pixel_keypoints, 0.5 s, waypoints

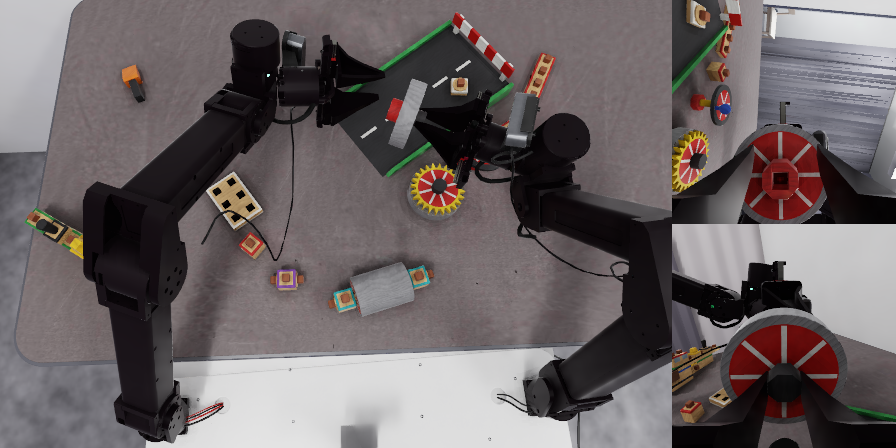R 132 -155 644, -93 -35 5, 34 -85 41, 24. L 58 -208 655, 99 -5 12, 9 -40 -91, 48. Camera 765, 0 -30 -95

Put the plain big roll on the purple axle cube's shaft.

R683380414609323496616316483 L465311492549288505535331515
